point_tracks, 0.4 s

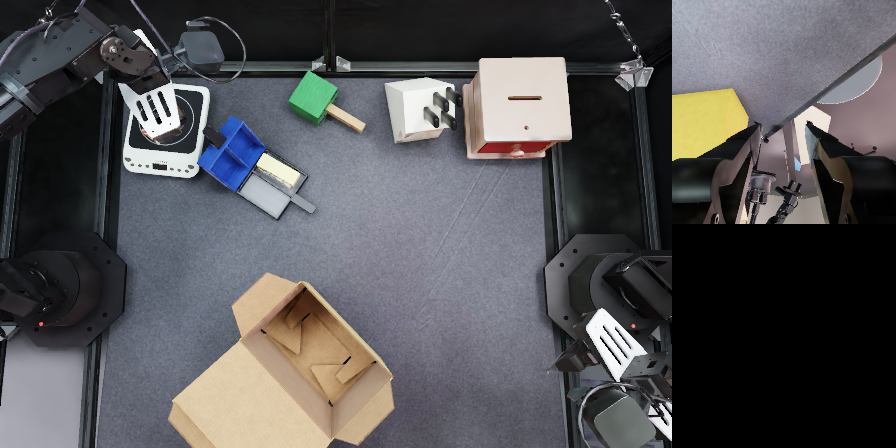R 300 208 606, -39 40 83, 58 81 -12, 34. L -259 -175 719, 2 14 99, -42 -90 14, 48. Camera 857, 0 -14 -99
0: (649.9, 369.0, 0.506)
1: (550.3, 364.4, 0.609)
2: (576.3, 398.7, 0.603)
10: (136.4, 77.4, 0.600)
11: (163.2, 93.6, 0.724)
12: (179.2, 131.2, 0.715)

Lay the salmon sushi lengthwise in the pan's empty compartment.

0: (650.1, 369.1, 0.506)
1: (550.4, 364.5, 0.608)
2: (576.4, 398.9, 0.602)
10: (114.2, 71.4, 0.629)
11: (136.6, 91.6, 0.752)
12: (164.4, 120.1, 0.744)
